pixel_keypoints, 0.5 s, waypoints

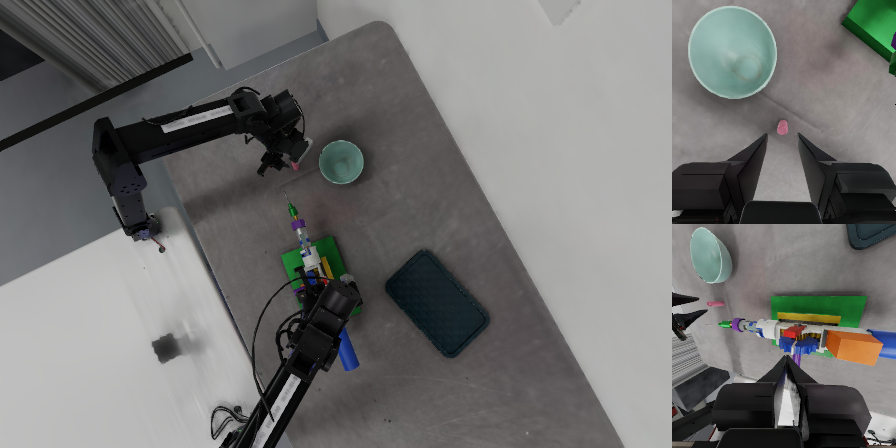R -52 145 746, -13 -23 96, 34 90 26, 0. L -120 -174 882, 24 24 94, -54 84 -8, 38. Camera 936, 0 -11 -99

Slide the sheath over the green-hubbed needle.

R474615507472577510475588508 L436369500448417500462386501
